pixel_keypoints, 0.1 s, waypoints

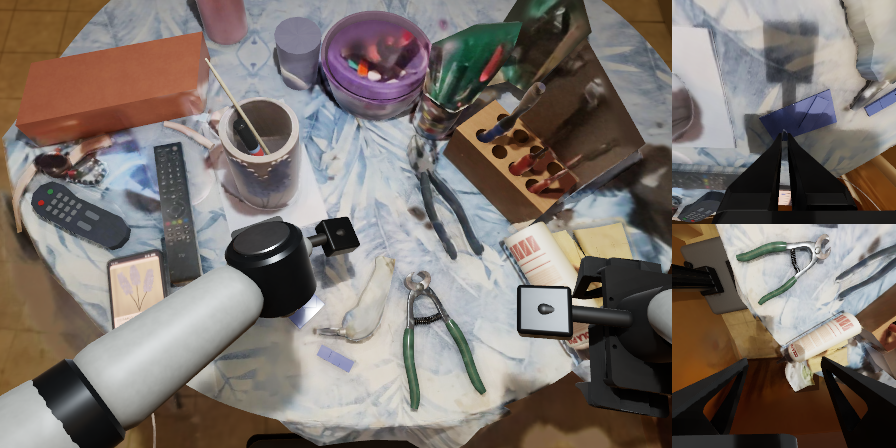R 258 119 463, -5 35 94, 15 -93 35, 89. L -83 76 614, -4 36 93, 37 88 -32, 7. Camera 638, 5 -35 -94

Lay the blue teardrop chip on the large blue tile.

R835647500751759498746592502 L430542496442590499438570496
